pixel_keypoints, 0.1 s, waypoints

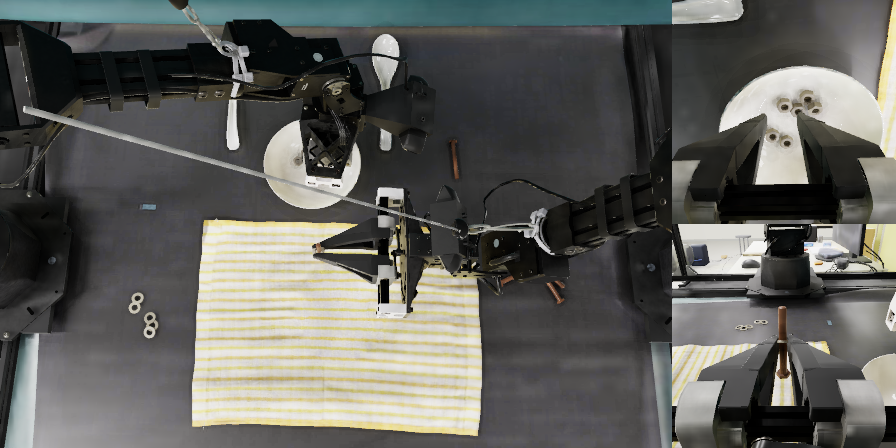R -11 33 710, -100 -1 -1, 1 -96 28, 4. L -8 -98 809, 0 28 96, -10 95 -28, 22. Camera 797, -1 -27 -96

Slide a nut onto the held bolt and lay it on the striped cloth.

R590544498491554500491530498 L485325490490410491488363493
